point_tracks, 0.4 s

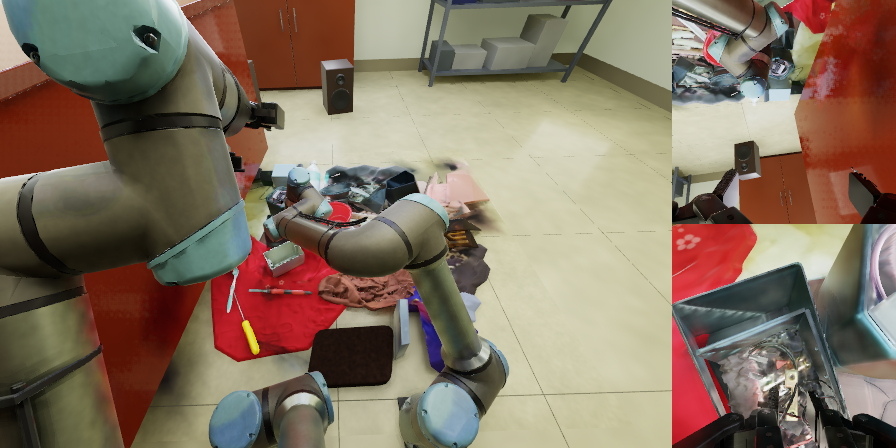R -191 7 1129, -23 52 82, 39 -72 57, 26. L -159 -171 438, -12 -22 97, -99 -4 -13, 88. Camera 889, -2 -68 -73
0: (294.1, 209.8, 1.030)
1: (288.9, 229.5, 1.116)
2: (294.0, 221.8, 1.142)
10: (217.6, 105.2, 0.322)
11: (206.4, 118.1, 0.431)
12: (273.5, 124.1, 0.445)

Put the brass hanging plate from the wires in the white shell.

0: (294.8, 211.6, 1.040)
1: (288.8, 230.9, 1.125)
2: (293.8, 223.2, 1.151)
10: (217.7, 105.3, 0.322)
11: (206.4, 118.2, 0.431)
12: (273.4, 124.2, 0.445)
